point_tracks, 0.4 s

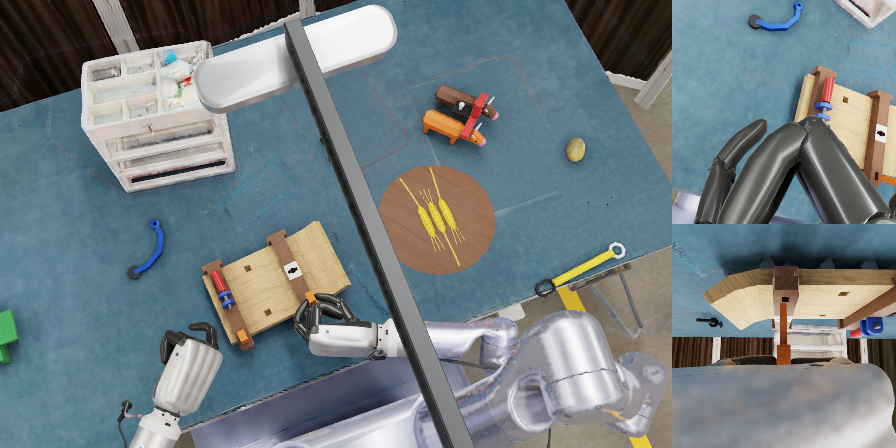R -41 122 1182, -41 -54 74, -88 44 -17, 11, tips -11 99 106, -30 107 138, -31 74 86, -43 74 67, -58 71 57. L -236 173 1122, -16 -28 95, 72 -68 -8, 26, tips 20 96 117, 44 114 141, 34 77 77, 47 83 63, 62 81 51. Camera 1262, 0 -35 -94
0: (341.3, 347.0, 1.094)
1: (319.3, 294.1, 1.185)
2: (302.4, 302.7, 1.179)
3: (-0.011, 0.099, 0.106)
4: (-0.030, 0.107, 0.138)
5: (-0.031, 0.074, 0.086)
6: (-0.043, 0.074, 0.067)
7: (-0.058, 0.071, 0.057)
10: (180.4, 371.8, 1.009)
11: (194.4, 325.3, 1.120)
12: (173.4, 345.3, 1.124)
13: (0.020, 0.096, 0.117)
14: (0.044, 0.114, 0.141)
15: (0.034, 0.077, 0.077)
16: (0.047, 0.083, 0.063)
17: (0.062, 0.081, 0.051)

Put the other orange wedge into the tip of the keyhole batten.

0: (340.1, 347.7, 1.099)
1: (315.1, 296.4, 1.189)
2: (304.3, 301.9, 1.185)
3: (-0.011, 0.099, 0.107)
10: (180.3, 371.8, 1.009)
11: (195.3, 324.3, 1.120)
12: (172.3, 346.2, 1.124)
13: (0.020, 0.096, 0.116)
